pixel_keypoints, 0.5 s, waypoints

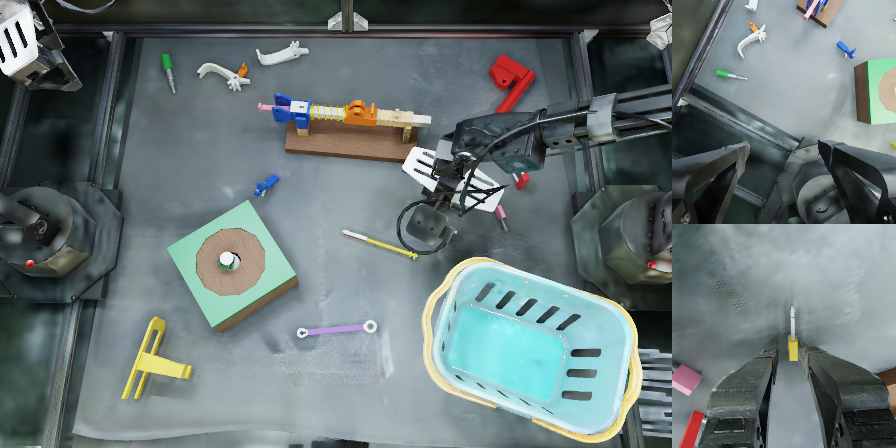R 181 -40 900, 4 32 95, -87 -46 19, 14. L -348 -206 690, 25 20 95, 46 84 -30, 61. Camera 862, -2 -32 -95

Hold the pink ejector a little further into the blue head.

R627396448619457452605440454 L151180500242298499220224501
